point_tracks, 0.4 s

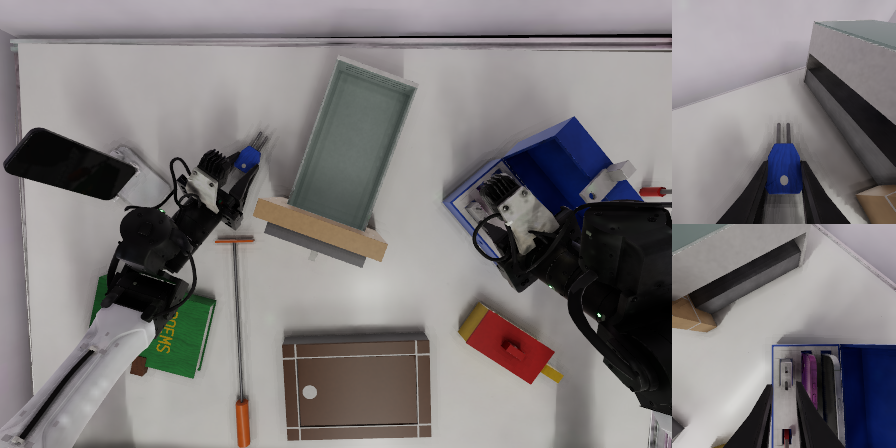R 222 -4 494, -30 -44 84, 76 -65 -7, 25. L -148 -94 564, 53 -77 34, 82 57 2, 31. Camera 599, -2 8 -100
0: (567.5, 268.0, 0.393)
1: (481.7, 231.4, 0.496)
2: (506.7, 210.7, 0.493)
10: (193.6, 223.1, 0.523)
11: (257.0, 174.5, 0.565)
12: (230.6, 156.0, 0.563)

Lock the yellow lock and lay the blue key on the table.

0: (567.2, 268.0, 0.393)
1: (481.8, 231.2, 0.496)
2: (506.3, 210.9, 0.493)
10: (199.9, 222.5, 0.543)
11: (259.0, 175.2, 0.586)
12: (239.4, 160.6, 0.585)
